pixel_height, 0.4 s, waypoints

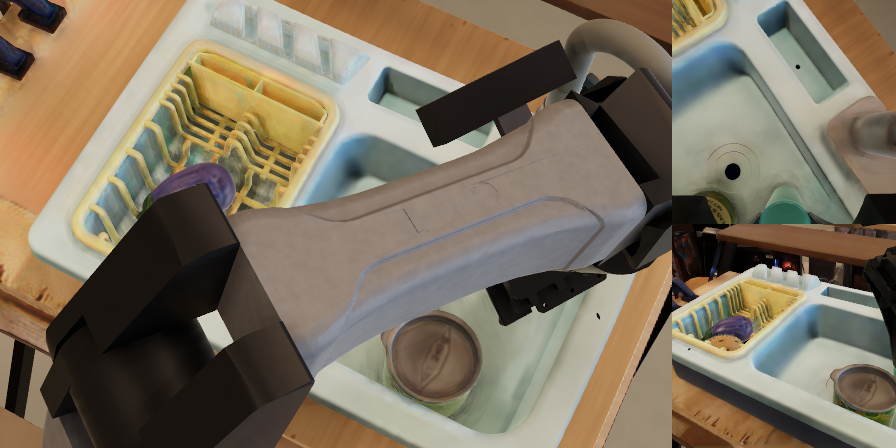R 129 715 259, -21 91 37, 87 0 48, 36. Camera 791, 0 92 39, 100 0 0

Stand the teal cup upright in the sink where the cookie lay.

R519288070499500501489
